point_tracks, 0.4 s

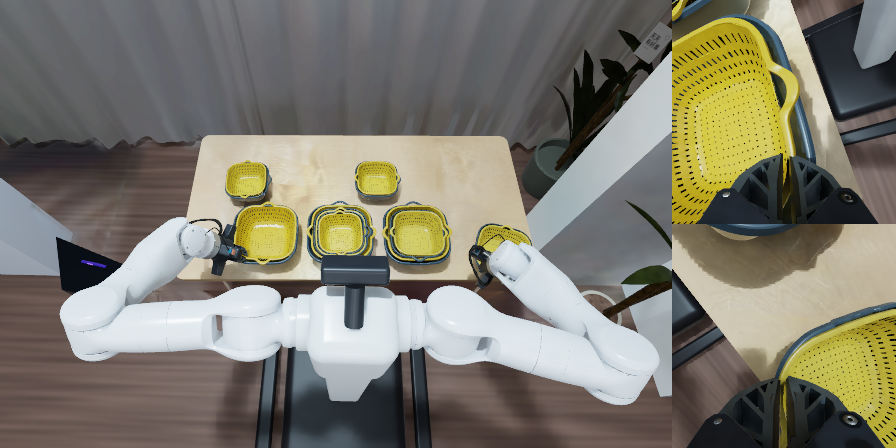R 458 133 1236, 3 14 99, 56 -82 9, 3. L -288 99 1245, 42 25 87, -27 95 -15, 4. Camera 1240, 0 -46 -89
0: (498.9, 265.8, 1.118)
1: (482.6, 270.2, 1.235)
2: (486.6, 263.9, 1.237)
10: (216.9, 248.1, 1.141)
11: (242.0, 259.7, 1.243)
12: (244.4, 252.1, 1.247)

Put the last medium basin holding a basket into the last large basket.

0: (505.9, 256.9, 1.069)
1: (488.5, 261.5, 1.187)
2: (492.1, 255.9, 1.189)
10: (213.2, 246.6, 1.130)
11: (238.4, 259.6, 1.232)
12: (241.5, 249.6, 1.237)
